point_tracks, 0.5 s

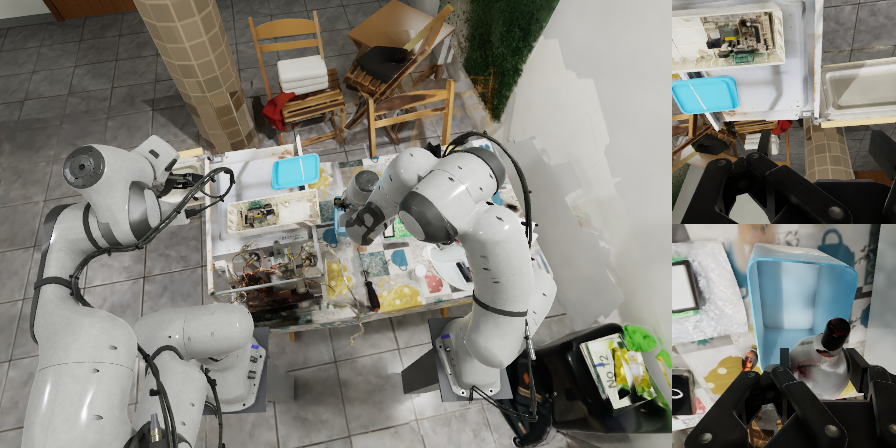R 53 -58 1327, -10 18 98, -99 -5 -10, 55. L -388 -97 895, 1 -3 100, -100 8 1, 88. Camera 1330, -2 -47 -88
0: (355.3, 200.5, 1.209)
1: (360.2, 208.9, 1.330)
2: (340.3, 207.8, 1.323)
10: (157.2, 180.8, 0.775)
11: (160.5, 187.0, 0.896)
12: (203.1, 183.5, 0.894)

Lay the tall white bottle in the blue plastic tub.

0: (352.1, 210.4, 1.264)
1: (352.2, 217.2, 1.383)
2: (343.3, 216.8, 1.380)
10: (157.2, 180.8, 0.775)
11: (160.3, 187.0, 0.896)
12: (203.2, 183.5, 0.894)
